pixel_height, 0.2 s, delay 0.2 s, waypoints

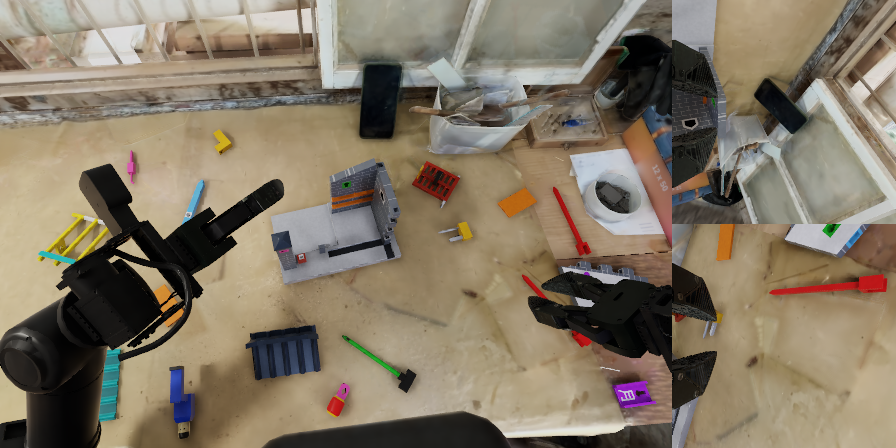R 326 596 143, -29 85 43, -79 4 -61, 30. L -91 484 267, 54 41 74, 62 -78 -3, 30. Camera 718, 0 91 40, 100 0 0

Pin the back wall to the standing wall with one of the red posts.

R600333092496511500501 L274191233500502500501
